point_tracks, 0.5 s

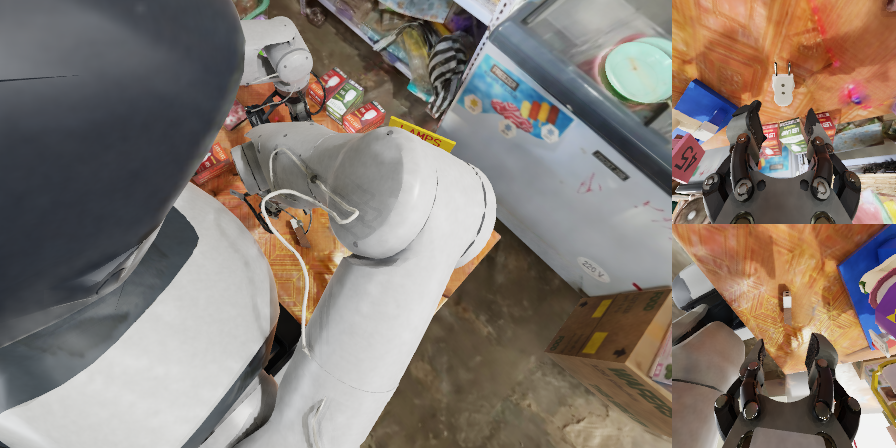R -103 -32 793, -2 26 97, 91 -40 12, 58. L -98 -268 937, -1 28 96, -46 -85 24, 54. Camera 925, 1 -28 -96
0: (282.0, 190.2, 0.677)
1: (272.4, 216.5, 0.788)
2: (305.6, 202.5, 0.797)
10: (293.3, 91.1, 0.822)
11: (292.0, 109.3, 0.946)
12: (304.3, 131.7, 0.928)

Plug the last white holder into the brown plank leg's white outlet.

0: (284.0, 195.9, 0.731)
1: (279.7, 223.1, 0.839)
2: (304.4, 212.6, 0.847)
10: (293.3, 91.1, 0.822)
11: (292.0, 109.3, 0.946)
12: (304.2, 131.6, 0.928)
